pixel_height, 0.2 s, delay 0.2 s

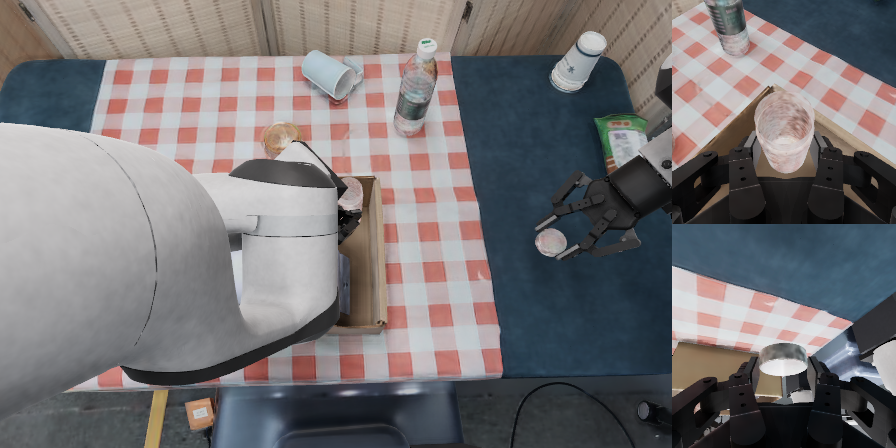R 345 617 249, -63 71 -31, 42 -3 -91, 43. L 14 623 309, 52 75 41, 64 -2 -77, 44. Camera 765, 0 92 40, 100 -1 0

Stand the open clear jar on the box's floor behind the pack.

R563262088502500502460 L341208105502499501499
